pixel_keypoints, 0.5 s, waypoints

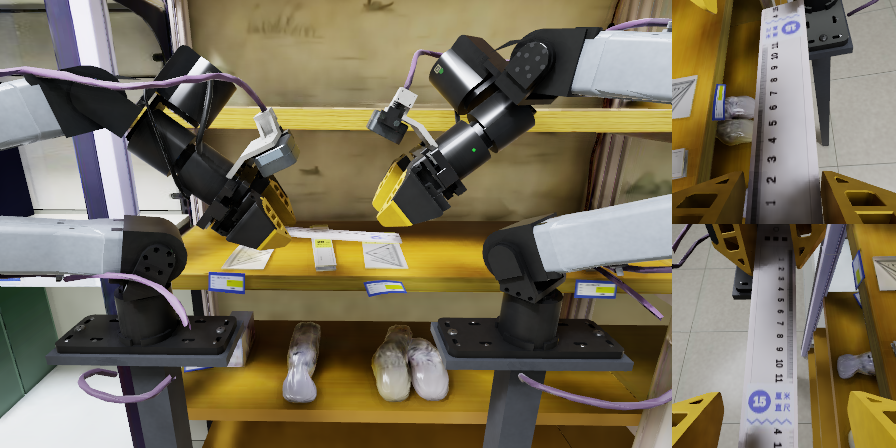R 59 -20 478, -78 59 20, 2 -30 95, 60. L -63 5 477, 78 56 28, -5 50 -87, 34. Camera 282, 0 -95 -31

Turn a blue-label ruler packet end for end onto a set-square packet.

R630383501551489497544462505 L364417500445522504452492496
